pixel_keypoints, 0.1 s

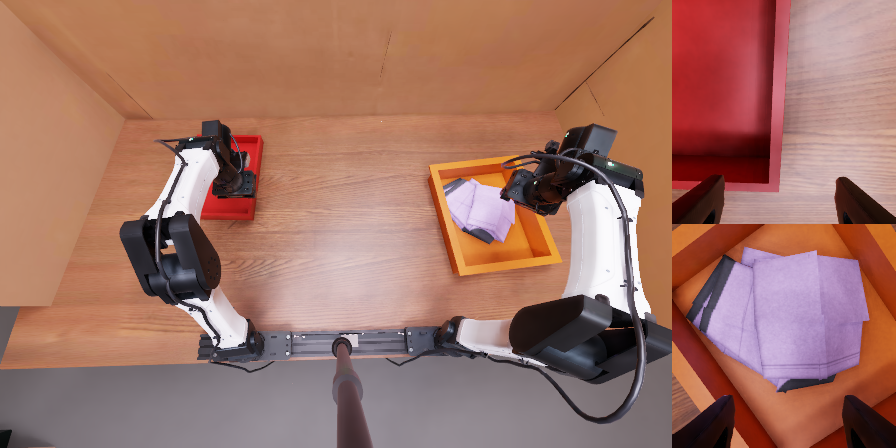R 431 -67 640, 15 1 99, 90 42 -14, 51. L -263 -85 768, 2 25 97, 100 -3 -2, 53. Camera 796, 0 -33 -94

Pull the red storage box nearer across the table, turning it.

R714446495668447496697466494 L393421519423451515395451514
